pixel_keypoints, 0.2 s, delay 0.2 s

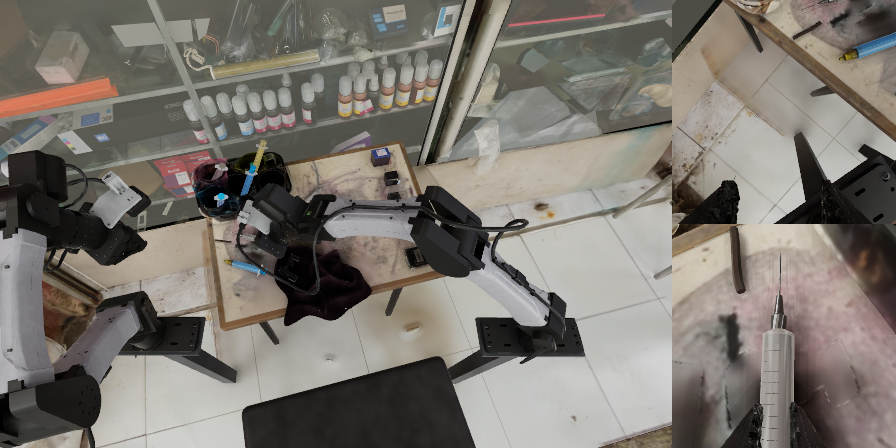R -179 35 918, -61 21 76, 27 -85 46, 14. L -375 29 715, 23 16 96, 81 52 -28, 40. Camera 837, -1 -48 -88

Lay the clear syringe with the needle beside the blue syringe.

R452502480422534476431502489 L243510500311538499288510501
